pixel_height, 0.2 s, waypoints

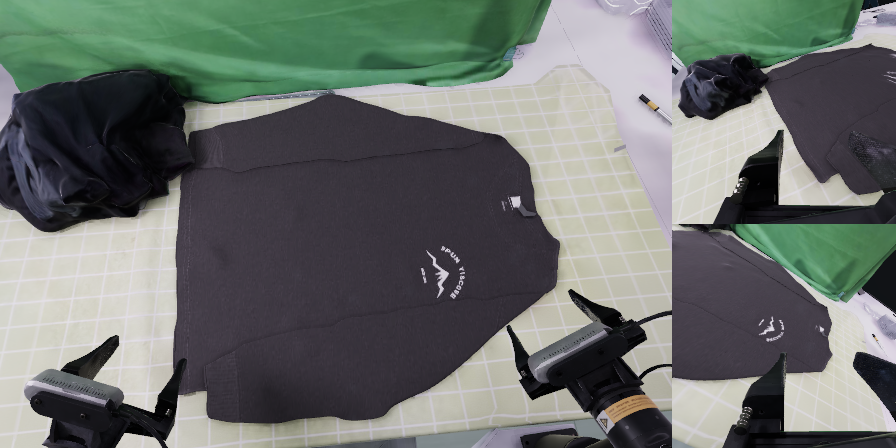R 273 541 114, -17 54 83, 81 -40 42, 84. L -241 544 64, 18 51 84, 94 15 -29, 84. Camera 675, 0 91 42, 100 0 0

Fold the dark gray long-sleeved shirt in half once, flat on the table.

R535321126489484484494 L159363123489515510493
